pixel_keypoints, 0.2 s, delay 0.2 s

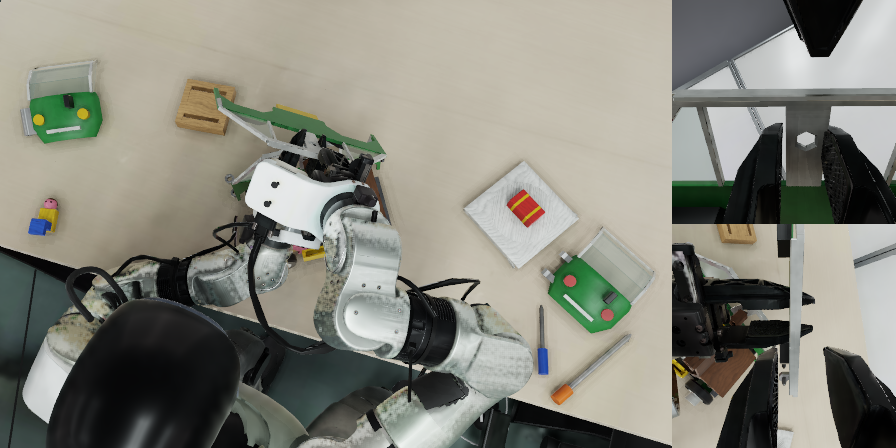R -13 -60 692, -22 -51 83, 37 -83 -41, 26. L -26 -91 735, 37 -82 -43, 90 20 39, 20. Camera 928, 0 -30 -95

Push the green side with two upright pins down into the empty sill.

R510488522477431517491381520 L442510500485383495469376505
